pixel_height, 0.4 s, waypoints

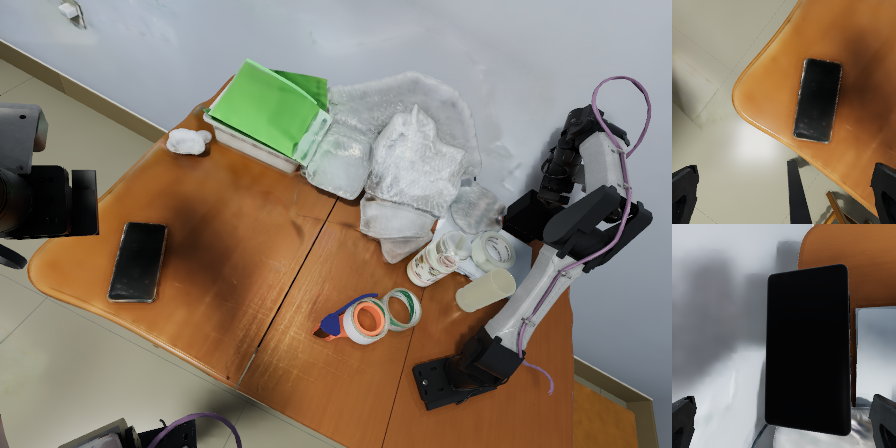R 780 525 558, 60 80 6, -35 33 -88, 90. L -215 416 216, -11 90 43, 97 0 25, 90. Camera 711, 27 81 52, 95 -32 0

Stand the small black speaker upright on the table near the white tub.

R555194174495506499500
